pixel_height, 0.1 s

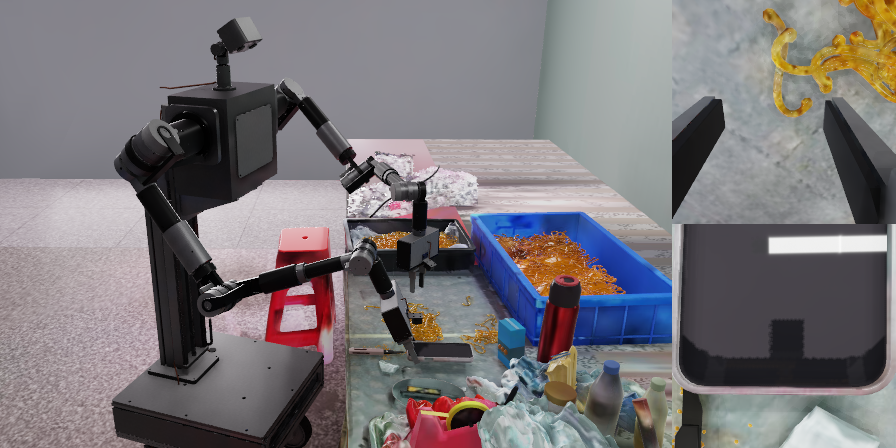R 192 849 1423, 42 91 -1, -3 0 -100, 79. L 237 830 1748, 1 100 0, -65 1 -76, 39. Camera 896, 0 34 94, 100 0 0

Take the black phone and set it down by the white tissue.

R415360021501500500478 L416293044500502501499
